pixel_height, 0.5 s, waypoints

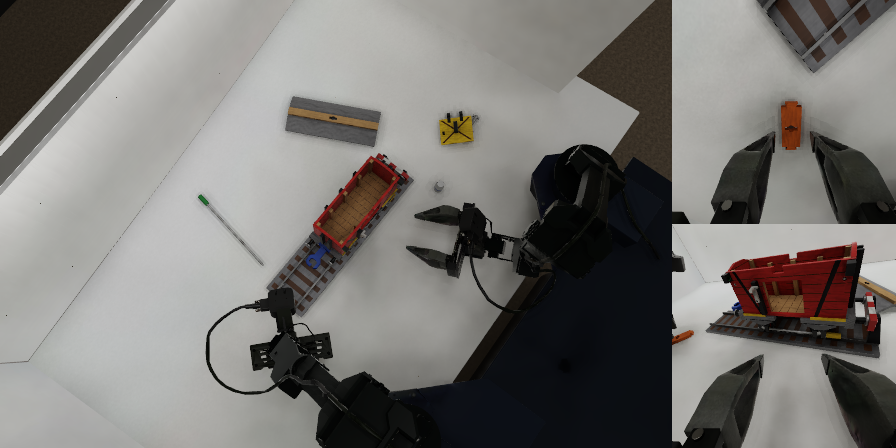R 162 1218 245, -92 30 25, 31 18 93, 66. L -86 1242 6, 0 100 0, 99 0 16, 40. Camera 1280, 0 98 21, 100 0 0

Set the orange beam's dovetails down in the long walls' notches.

R417233062500500500499 L295353013500500500501
